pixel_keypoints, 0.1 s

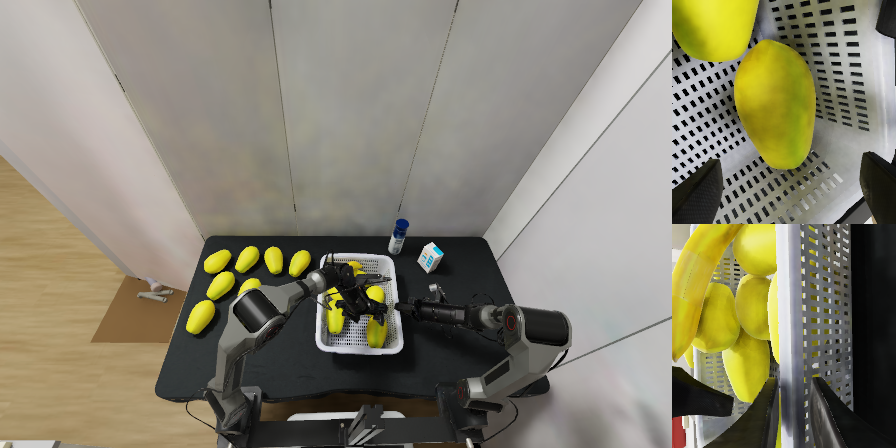R 205 268 924, -79 5 61, 53 56 63, 14. L 102 292 879, 42 73 53, 83 -8 -55, 77. Camera 977, 3 -64 -76

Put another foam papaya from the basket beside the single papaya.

R601632501562622505565627498 L522618532553655528522649531
